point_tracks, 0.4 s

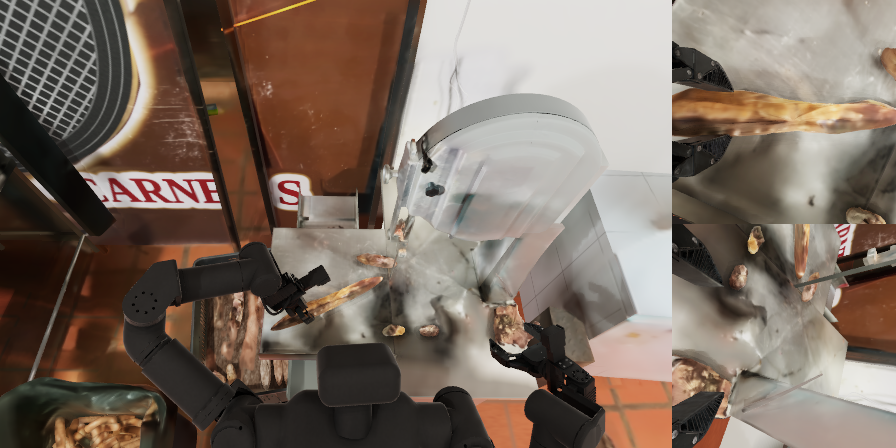R 464 291 1088, -31 -29 91, 92 -33 21, 108. L -92 268 1223, 22 42 88, 48 74 -48, 50. Camera 1735, 1 -55 -83
0: (538.5, 355.5, 0.980)
1: (485.2, 338.9, 1.075)
2: (523.9, 320.8, 1.102)
10: (293.9, 301.0, 1.117)
11: (311.3, 320.4, 1.206)
12: (301.2, 301.3, 1.239)

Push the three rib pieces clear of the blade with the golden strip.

10: (292.2, 301.2, 1.116)
11: (306.4, 315.0, 1.215)
12: (302.1, 307.2, 1.229)
